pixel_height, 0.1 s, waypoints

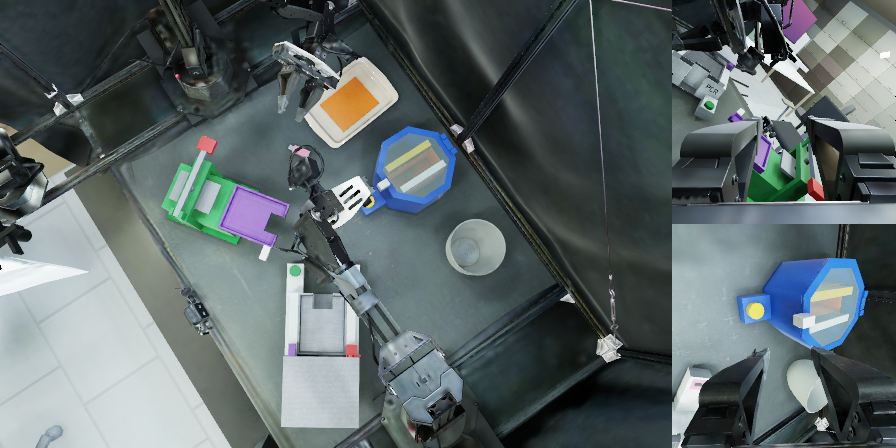R 61 1090 225, 41 82 39, 69 -56 45, 40. L -75 1028 387, -26 1 -97, -69 -70 18, 36. Camera 1283, 1 99 16, 100 -1 0

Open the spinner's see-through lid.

R372190178496507496501 L292112255500500501501
